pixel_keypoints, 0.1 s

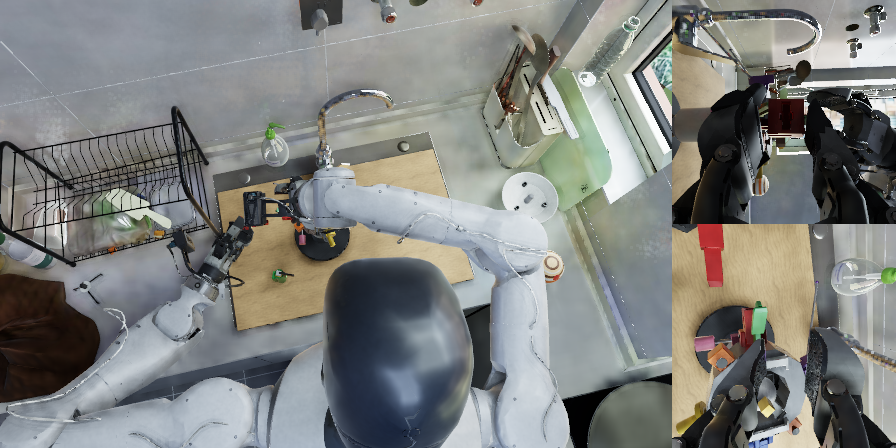R -111 -53 1044, -45 -3 89, -5 -100 -6, 28. L -213 2 1060, 46 -84 27, 0 -31 -95, 25. Camera 1243, -1 -32 -95

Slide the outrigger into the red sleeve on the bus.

R472463500451482500450446500 L386562536411492548413497525
